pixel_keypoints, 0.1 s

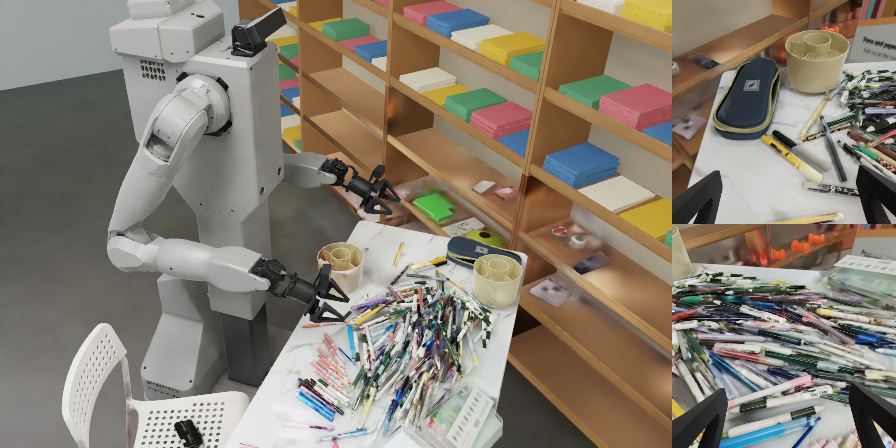R 18 224 1763, 90 41 11, -16 57 -81, 76. L 181 -59 2120, 86 50 -11, -40 53 -75, 80. Camera 1341, 0 -83 -56

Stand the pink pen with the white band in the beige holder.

R467607488509612494508647497 L523444498548485499560464494
